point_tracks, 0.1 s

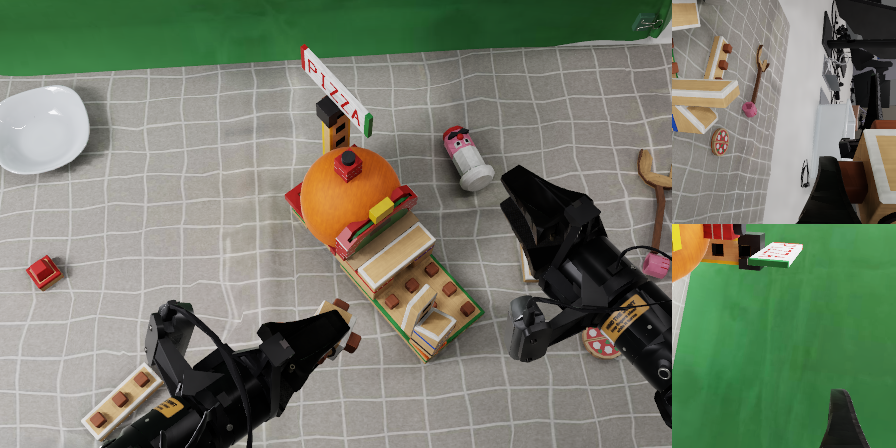R 161 -24 696, -54 -69 47, -15 -48 -87, 40. L -13 95 659, 72 -44 53, 30 -50 -81, 42. Camera 929, 0 -38 -92
0: (613.9, 296.6, 0.639)
1: (515.9, 213.1, 0.722)
2: (519.3, 179.0, 0.670)
10: (203.8, 419.4, 0.595)
11: (331.1, 322.6, 0.633)
12: (310.2, 351.1, 0.684)

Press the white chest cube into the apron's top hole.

0: (605.4, 309.4, 0.632)
1: (501.8, 223.1, 0.709)
2: (495.3, 200.7, 0.655)
10: (203.7, 419.1, 0.595)
11: (328.5, 325.7, 0.639)
12: (312.1, 348.1, 0.679)
